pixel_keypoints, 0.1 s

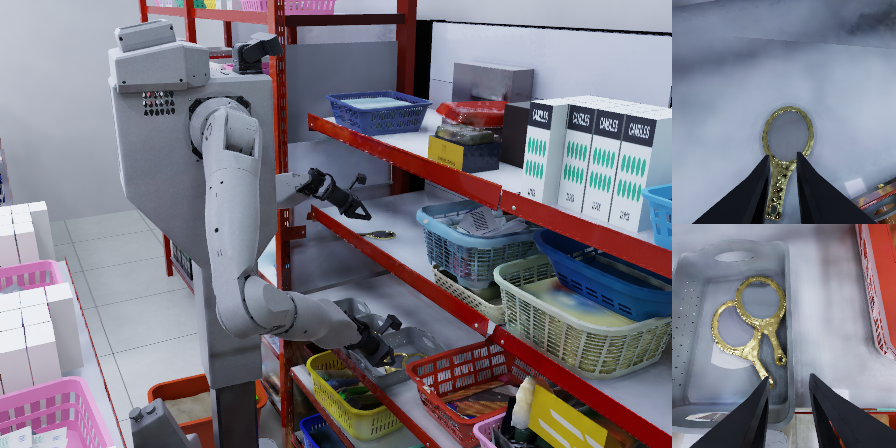R 146 378 1737, 57 52 63, 47 43 -77, 32. L 98 -25 1970, 81 52 29, 12 33 -94, 21. Camera 1050, 0 -94 -34

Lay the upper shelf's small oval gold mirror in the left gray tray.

R529676500547691502558710498 L503461500535495497533487502
